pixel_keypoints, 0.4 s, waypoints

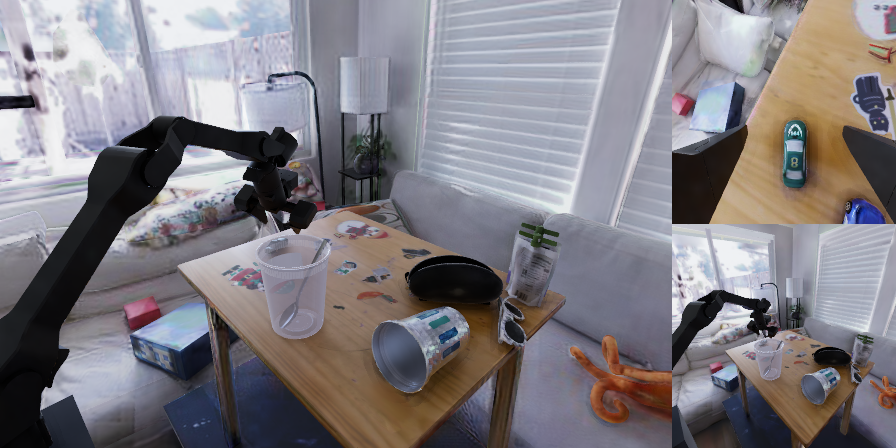R -130 3 894, 9 61 78, 91 27 -31, 85. Camera 402, -1 -92 -39

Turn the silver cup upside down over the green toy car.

R434443493425485495466504493
